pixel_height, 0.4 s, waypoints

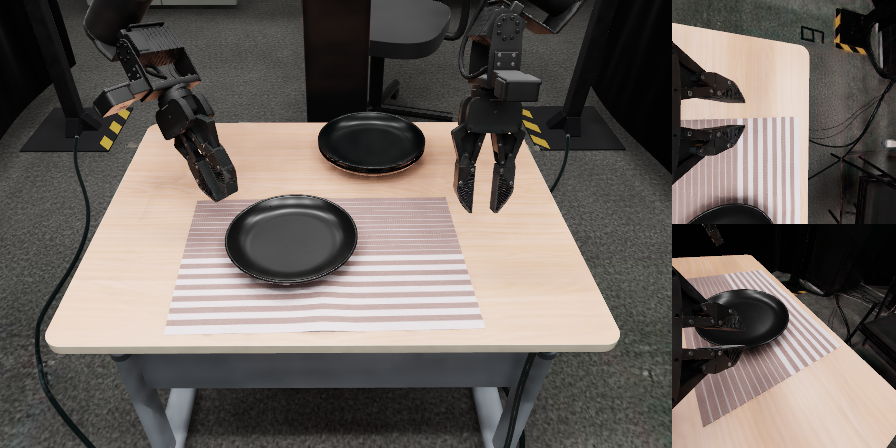R -185 530 703, 45 74 -50, -69 65 32, 23. L 214 500 634, -1 92 -38, -100 -2 -2, 34. Camera 607, 0 65 76, 100 0 0

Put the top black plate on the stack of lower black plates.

R226191069506503493499 L484205103505499499499
